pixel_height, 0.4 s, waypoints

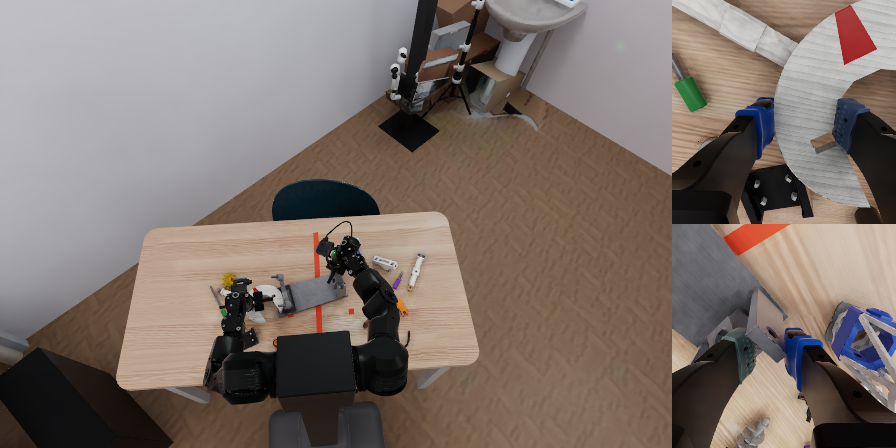R -10 1244 561, -15 98 12, 43 -4 90, 20. L -300 1286 442, -8 97 25, 98 3 18, 39. Camera 1334, -1 86 51, 100 1 0

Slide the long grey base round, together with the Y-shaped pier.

R330270090497496508480 L250301059506498499461
